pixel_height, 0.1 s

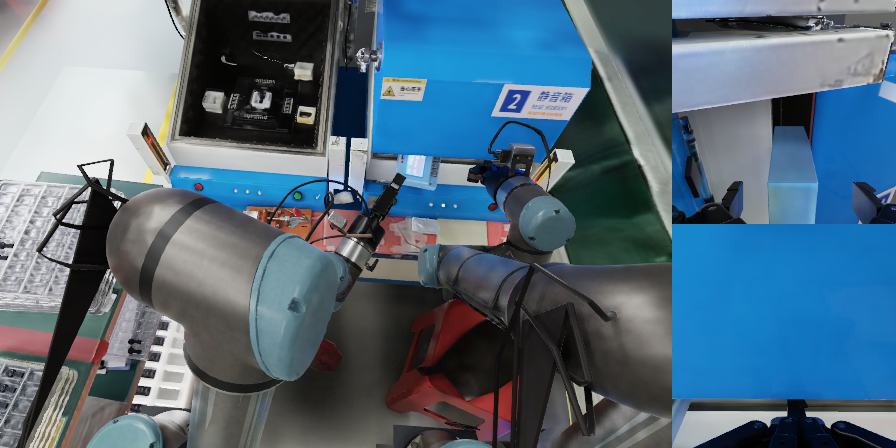R 358 704 545, 5 57 82, 100 0 -6, 0. L 158 725 515, 53 -27 80, -2 -95 -30, 88. Camera 882, 2 87 49, 100 -2 0

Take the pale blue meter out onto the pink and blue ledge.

R487166176500500500499 L400180155499498500500
